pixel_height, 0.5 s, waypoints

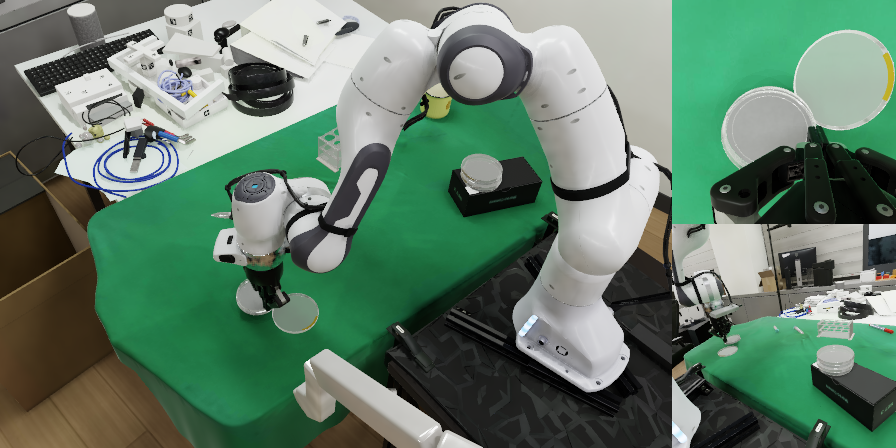R -127 1006 696, 0 100 2, 64 1 -77, 3. Camera 1053, 1 74 68, 100 -1 0

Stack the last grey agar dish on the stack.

R350242122497549501497
